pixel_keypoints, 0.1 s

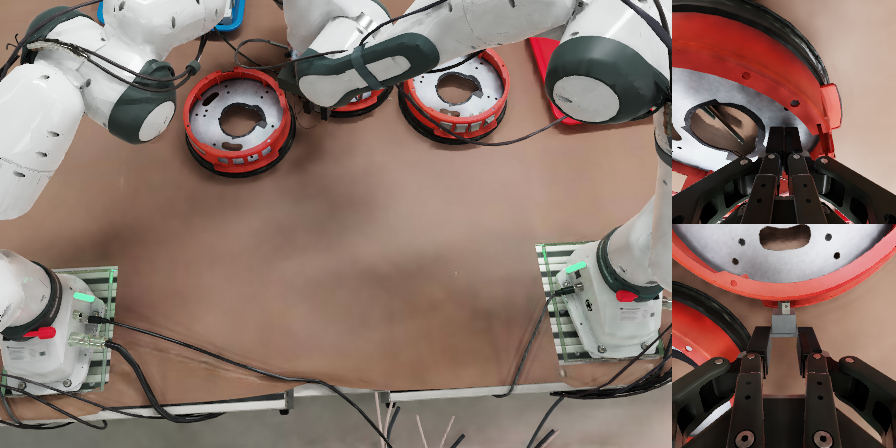R -39 -236 1174, 0 34 94, 92 36 -13, 24. L 31 -417 1256, 37 41 83, 27 -91 33, 0. Camera 1085, 0 -34 -94

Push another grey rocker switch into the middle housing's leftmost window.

R479276501477324500486329503 L490177522512232519511239521
